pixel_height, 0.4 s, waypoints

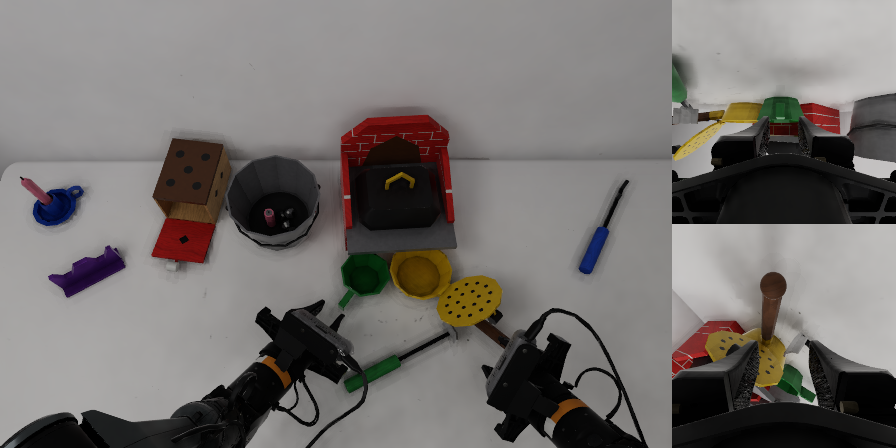R 222 697 134, -25 71 66, -44 52 -73, 40. L -16 725 202, 52 49 70, -81 0 59, 29. Camera 776, 0 90 44, 100 0 0

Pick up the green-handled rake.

R459365072478457461501 L276333126483496514501
